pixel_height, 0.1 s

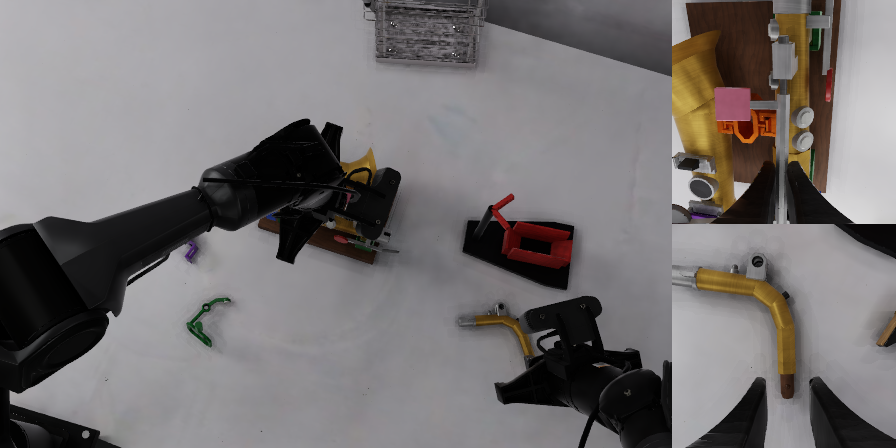R 248 857 138, -12 93 36, 97 4 24, 21. L -27 804 323, 1 98 21, -35 20 -92, 6. Camera 899, 0 94 34, 100 0 0

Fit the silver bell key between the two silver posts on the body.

R542362042500500500501 L319205093495500494494
